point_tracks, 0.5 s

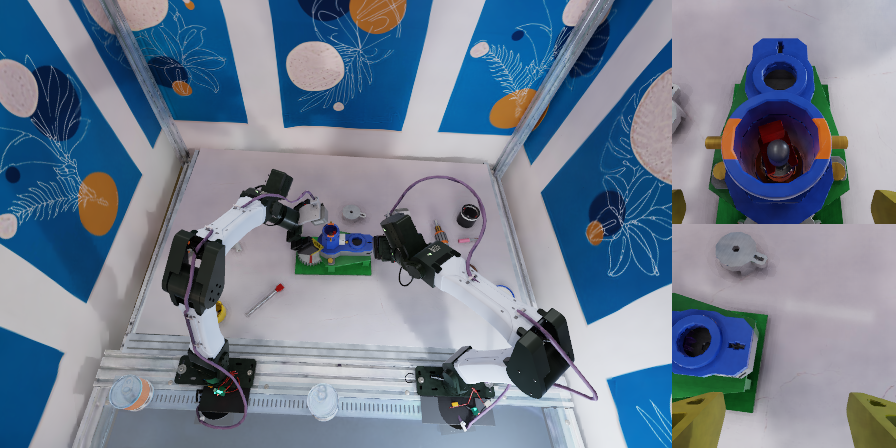R 150 49 944, -10 -16 98, 99 -8 8, 58. L -48 24 992, 75 36 56, 0 84 -55, 88. Camera 991, 3 -55 -84
0: (404.4, 252.8, 0.826)
1: (377.4, 243.3, 0.941)
2: (405.7, 240.9, 0.947)
10: (284.1, 216.6, 0.926)
11: (318.7, 249.1, 0.963)
12: (319.7, 216.7, 1.022)

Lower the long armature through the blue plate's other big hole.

0: (427.4, 234.5, 0.870)
1: (397.9, 241.3, 0.983)
2: (426.6, 237.3, 0.993)
10: (283.4, 217.2, 0.927)
11: (318.1, 249.6, 0.964)
12: (318.8, 217.2, 1.024)
